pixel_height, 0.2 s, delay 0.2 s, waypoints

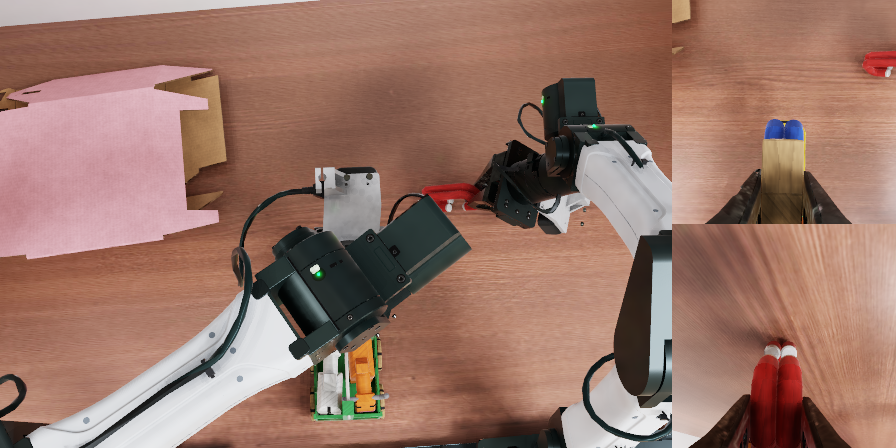R 192 833 331, -45 88 15, -29 1 -96, 23. L 1 646 200, -4 85 52, 100 2 3, 16. Camera 909, -1 94 33, 100 1 0

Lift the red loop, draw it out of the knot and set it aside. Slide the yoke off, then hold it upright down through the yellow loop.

R479200072497499499488 L342244266502499500485
